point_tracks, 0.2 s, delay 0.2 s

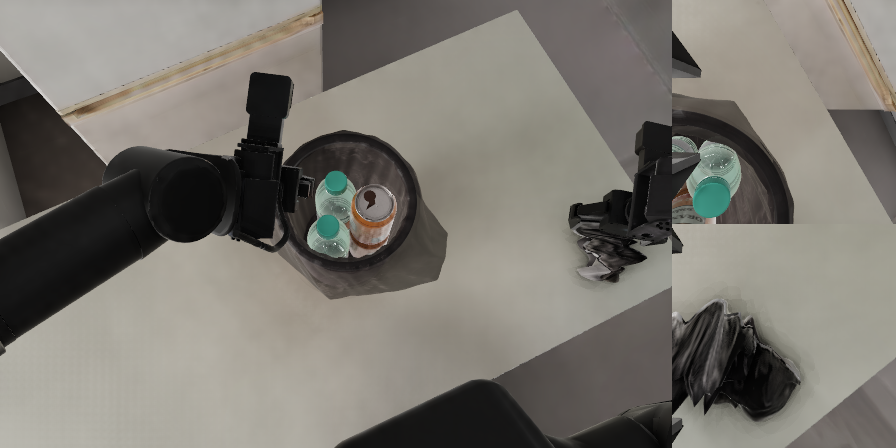R 443 14 1017, 0 27 96, 97 24 -6, 106. L -78 -57 842, 6 -11 99, 99 13 -4, 57. Camera 1050, 0 -27 -96
0: (638.9, 211.2, 0.901)
1: (566.3, 223.3, 1.021)
2: (642.4, 241.4, 1.013)
10: (263.9, 186.8, 0.723)
11: (306.9, 186.2, 0.840)
12: (251.4, 178.8, 0.843)

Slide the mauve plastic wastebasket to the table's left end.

0: (638.9, 211.2, 0.901)
1: (566.3, 223.3, 1.021)
2: (642.5, 241.4, 1.013)
10: (266.3, 191.4, 0.737)
11: (307.9, 190.6, 0.855)
12: (254.0, 183.1, 0.858)
